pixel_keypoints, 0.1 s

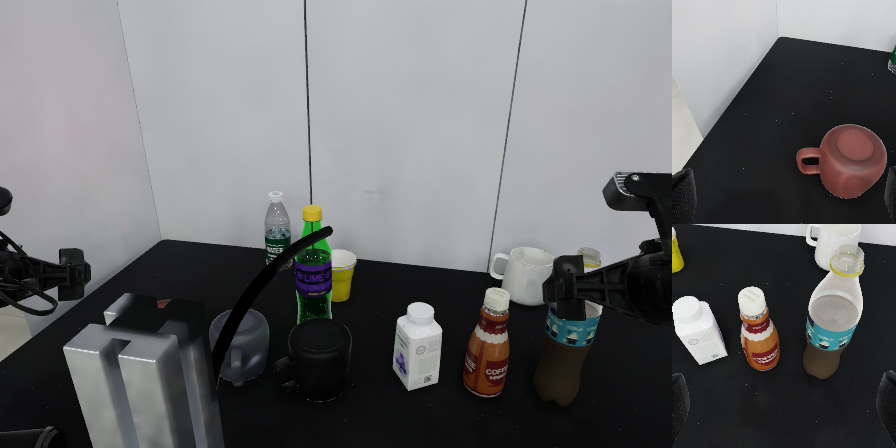R 265 67 443, 0 21 98, 100 2 -1, 99. L -353 60 529, -12 8 99, 99 -4 13, 99. Camera 512, 0 -91 -41

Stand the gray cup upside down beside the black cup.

R875598457724592481855601462 L137582500257571500147580500
